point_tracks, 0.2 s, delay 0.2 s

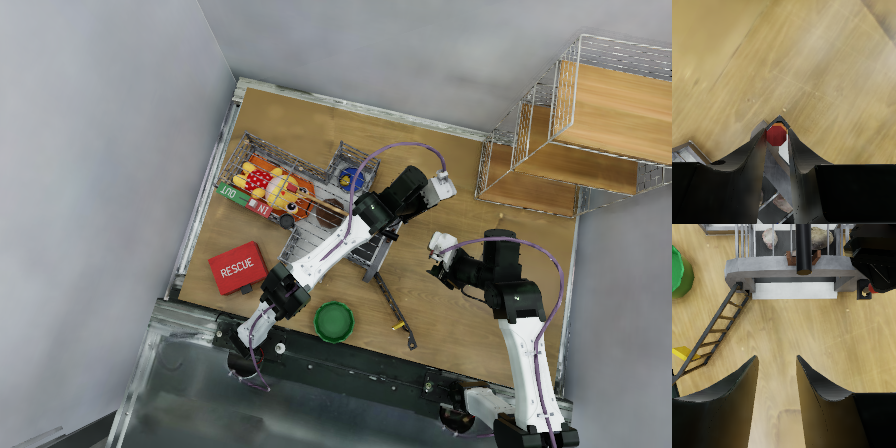R 233 97 898, -65 -18 74, 45 -87 18, 34. L 217 -51 992, 70 -12 71, 36 91 -20, 18. Camera 1117, 0 -19 -98
0: (479.9, 279.0, 0.809)
1: (428.7, 274.5, 0.893)
2: (437.8, 254.5, 0.903)
10: (391.1, 209.0, 0.907)
11: (420.7, 211.2, 0.988)
12: (415.0, 198.4, 0.996)

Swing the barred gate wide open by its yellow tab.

0: (480.0, 278.8, 0.809)
1: (428.7, 274.6, 0.893)
2: (437.8, 254.3, 0.903)
10: (390.9, 209.5, 0.917)
11: (420.1, 210.0, 0.998)
12: (415.2, 199.1, 1.004)
